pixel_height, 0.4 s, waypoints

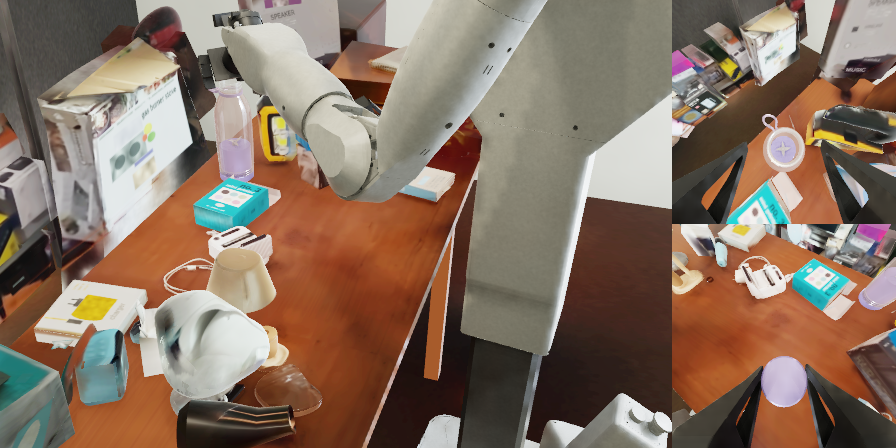R 55 666 1258, -67 72 -19, -28 0 96, 50. L -218 561 1450, -28 67 68, 92 -2 40, 89. Camera 792, 0 53 85, 100 0 0

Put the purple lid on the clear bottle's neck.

R313106225501520502460 L231072290505497504501
